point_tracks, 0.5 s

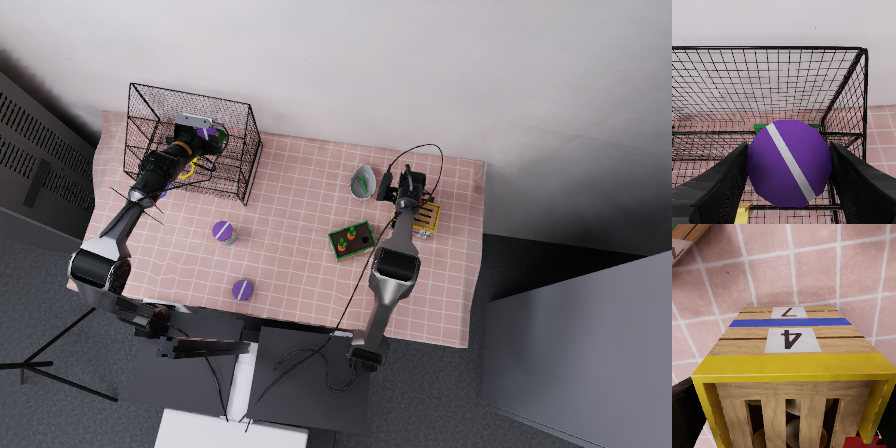R 210 -32 1206, 12 33 94, 30 -91 29, 99. L -354 -241 1084, 15 -49 86, 98 20 -6, 59. Camera 1212, 1 -29 -96
0: (407.5, 198.0, 1.094)
1: (400.5, 231.6, 1.189)
2: (410.3, 196.0, 1.223)
10: (184.9, 150.0, 0.981)
11: (219.8, 138.1, 1.081)
12: (191.9, 132.8, 1.086)

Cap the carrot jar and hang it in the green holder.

0: (407.5, 198.0, 1.094)
1: (400.5, 231.8, 1.189)
2: (410.3, 196.0, 1.223)
10: (189.3, 153.8, 1.005)
11: (215.7, 141.1, 1.108)
12: (202.7, 138.5, 1.110)
